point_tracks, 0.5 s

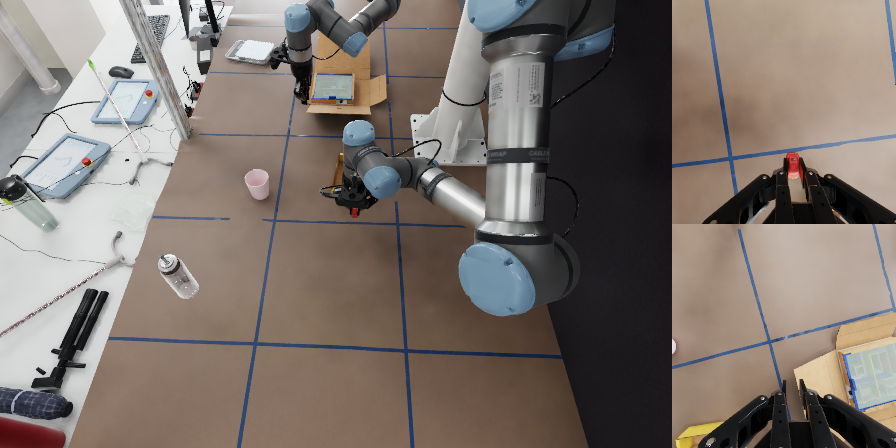R -111 -449 1383, 2 53 85, 27 -82 50, 23. L 58 -41 1176, 1 57 82, -98 -14 11, 20. Camera 1020, -1 -57 -82
0: (302.1, 70.1, 1.281)
1: (303.3, 103.0, 1.372)
2: (306.9, 95.2, 1.394)
10: (356.5, 184.8, 1.077)
11: (348.5, 209.6, 1.178)
12: (361.5, 211.5, 1.174)

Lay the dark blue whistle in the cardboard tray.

0: (290.5, 47.5, 1.289)
1: (292.1, 81.9, 1.380)
2: (296.6, 74.6, 1.401)
10: (356.5, 184.9, 1.077)
11: (351.7, 210.1, 1.177)
12: (358.3, 211.0, 1.175)
